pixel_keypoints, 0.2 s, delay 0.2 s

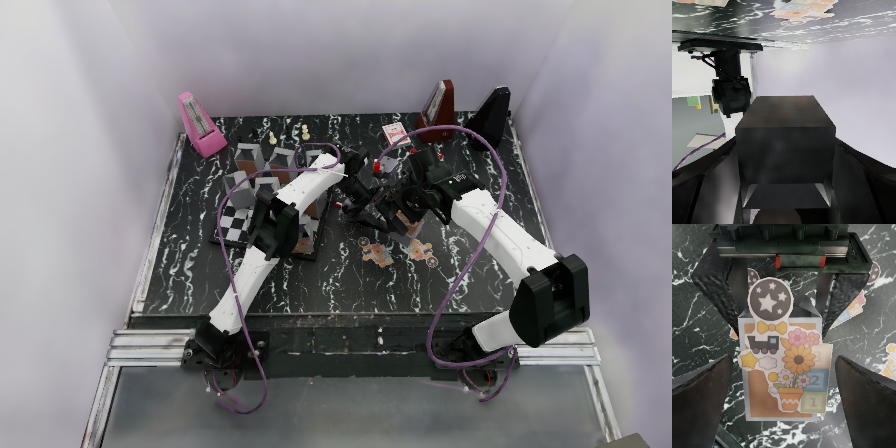R 156 -25 916, -42 7 90, 62 -71 34, 83. L 144 -9 966, 67 69 26, 61 -72 34, 62. Camera 956, -3 -48 -88

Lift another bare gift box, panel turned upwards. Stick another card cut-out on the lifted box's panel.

R599475478554500481576460477 L525448505561483505546513507
